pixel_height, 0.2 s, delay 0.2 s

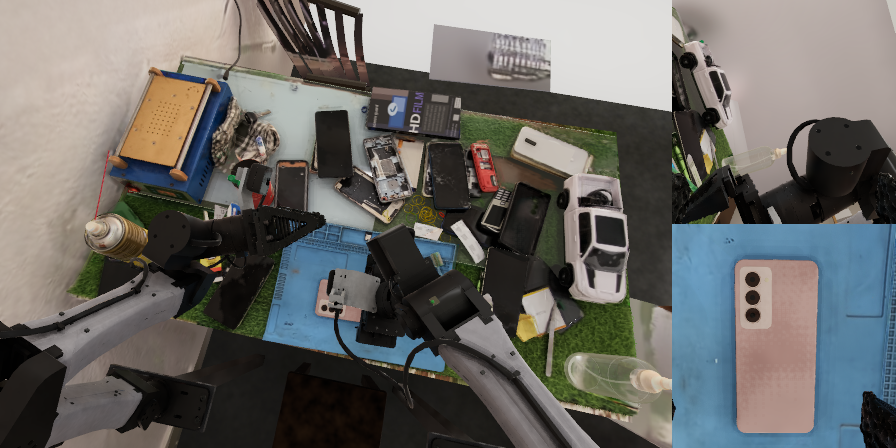R 54 643 51, -33 94 6, 16 0 99, 93. L -33 511 156, 98 -11 14, -6 -94 -32, 91. Camera 746, 0 96 29, 100 0 0

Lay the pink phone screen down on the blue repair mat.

R367302101500500500501 L314222235500500500501
